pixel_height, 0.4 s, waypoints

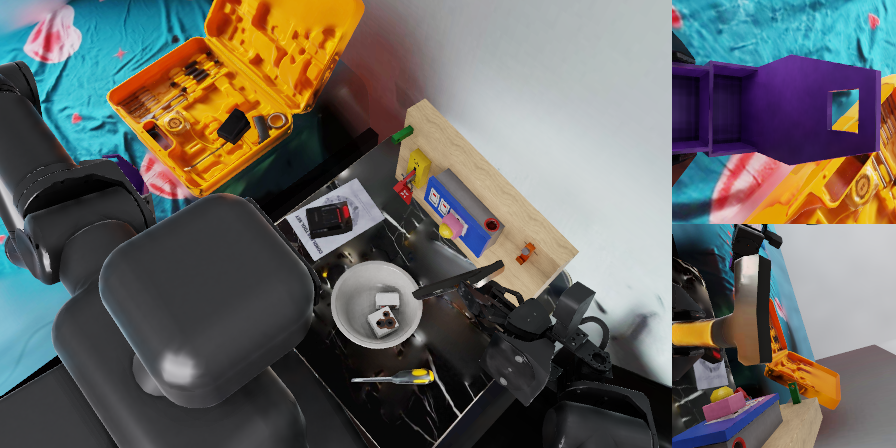R 218 866 326, -65 18 74, 75 30 59, 18. L -441 1068 570, -10 76 64, 99 1 14, 61. Camera 1086, 0 89 45, 100 0 0

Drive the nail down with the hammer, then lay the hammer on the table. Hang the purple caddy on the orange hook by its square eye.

R470292234499490470482 L129206047500500500459
